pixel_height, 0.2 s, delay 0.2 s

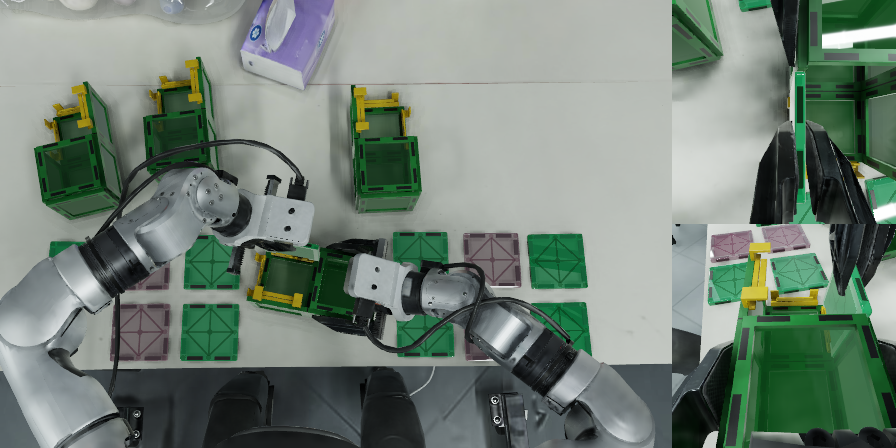R -9 790 117, -87 47 17, 19 -1 98, 81. L -56 784 166, 52 85 -11, -19 -1 -98, 6. Camera 860, 0 97 24, 100 0 0

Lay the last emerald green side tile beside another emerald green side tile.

R332286060496502496485 L287239103500500501494
